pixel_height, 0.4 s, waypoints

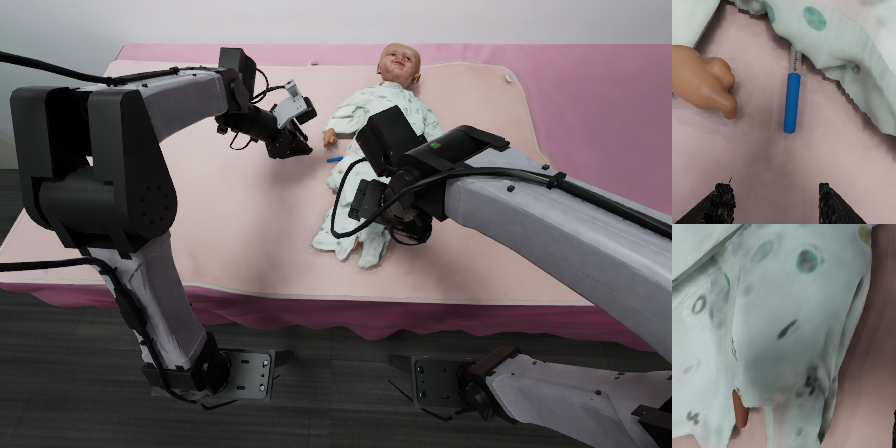R 83 456 214, -6 97 24, 94 14 -32, 86. L -78 484 416, 66 73 19, 33 -6 -94, 35. Camera 561, -1 91 41, 100 1 0

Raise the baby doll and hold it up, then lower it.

R383219103501502499499 L311141085506509493499
